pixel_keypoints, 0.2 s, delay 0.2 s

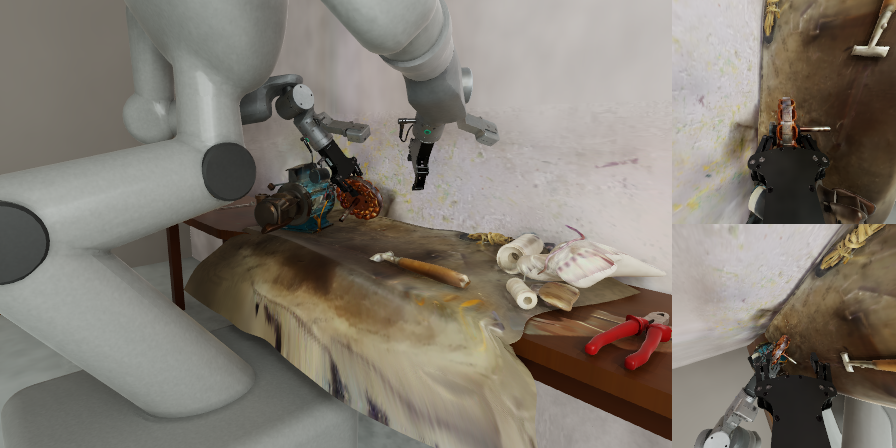R 171 -116 955, -1 44 90, 5 90 -44, 69. L 51 -93 1106, 59 73 34, -52 66 -54, 30. Camera 283, 0 -98 -21

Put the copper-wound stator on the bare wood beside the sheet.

R584372513570394513576449512 L495347526520408528524401513
